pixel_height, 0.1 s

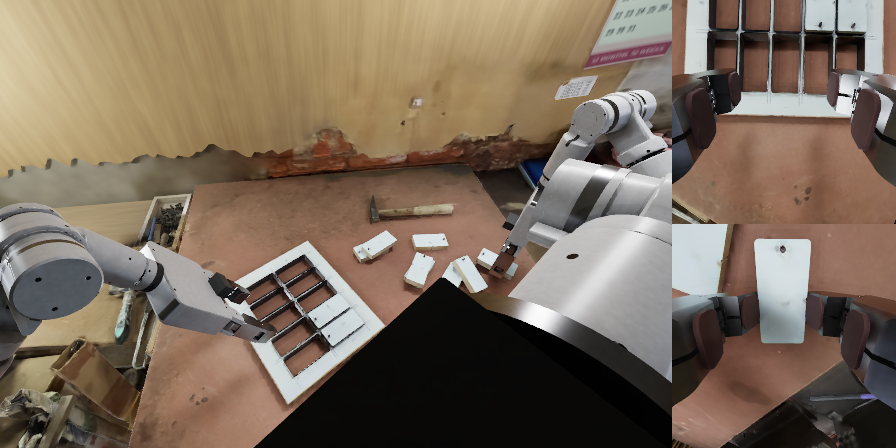R 465 741 535, 0 100 -1, 64 1 77, 51. L -182 663 342, 33 91 26, 61 0 -79, 102. Base. Head -41 47. Camera 774, 0 73 68, 100 0 0

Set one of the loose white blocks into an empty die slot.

R505260055500500499499 L255314111 B500500500 E500500
